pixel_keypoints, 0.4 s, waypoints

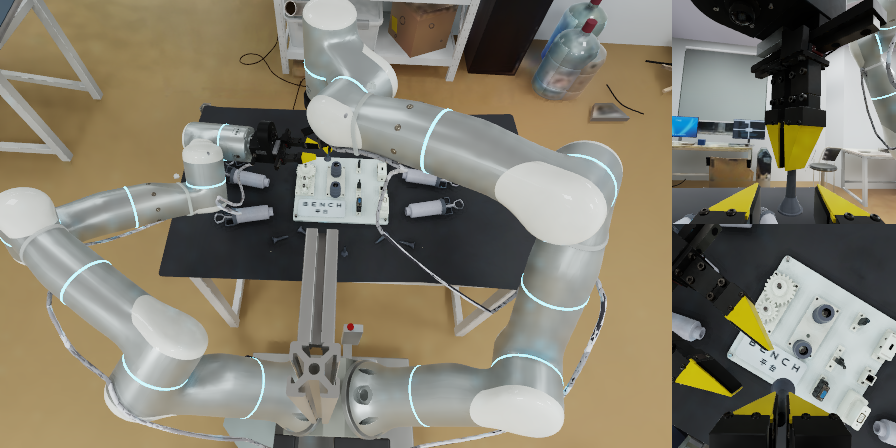R -22 -198 992, -3 49 87, 88 -40 25, 5. L -62 -195 1021, 98 10 -17, -18 85 -50, 34. Camera 1034, 3 -49 -87

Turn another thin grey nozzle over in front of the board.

R509400538504445533510440533 L421377437467399491465373495
